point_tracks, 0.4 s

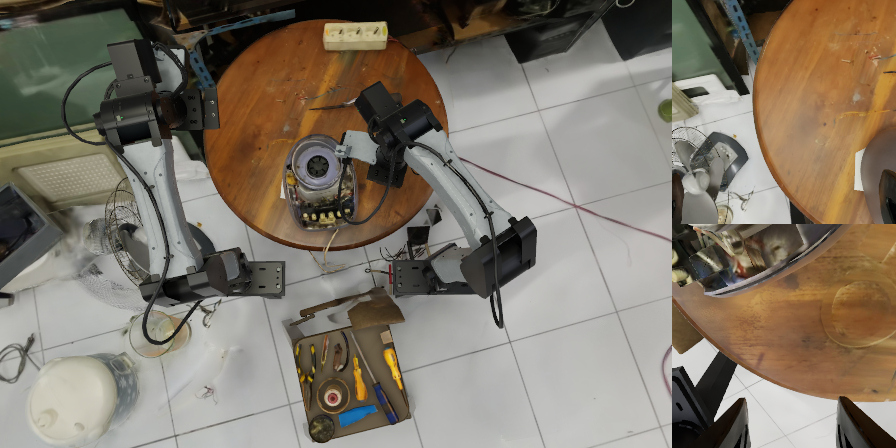R 98 -109 971, -6 18 98, 25 -95 19, 44. L -269 -211 856, 0 -30 95, 100 -1 -1, 98. Camera 1104, 0 -19 -98
0: (394.6, 151.2, 0.853)
1: (380.3, 185.3, 0.965)
2: (387.7, 156.0, 0.977)
10: (162.5, 111.6, 0.741)
11: (218.8, 106.2, 0.855)
12: (153.0, 107.0, 0.856)

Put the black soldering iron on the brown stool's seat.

0: (403.2, 90.7, 0.906)
1: (387.8, 130.4, 1.017)
2: (392.8, 102.6, 1.030)
10: (162.6, 111.6, 0.741)
11: (218.8, 106.2, 0.855)
12: (153.3, 106.8, 0.856)
